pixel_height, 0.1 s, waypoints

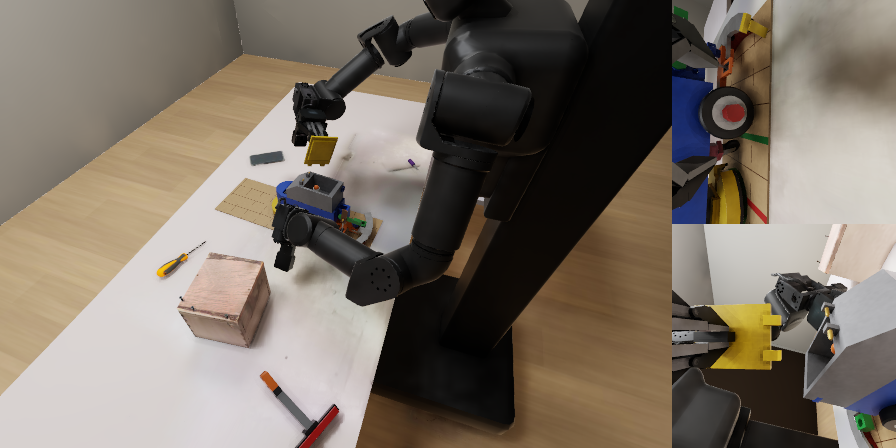R -44 550 834, 30 12 -95, 91 25 32, 12. L -58 779 721, 33 71 62, -90 3 44, 92. Camera 851, 0 73 68, 100 0 0

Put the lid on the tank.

R322145297514491507488 L316227072500500500501
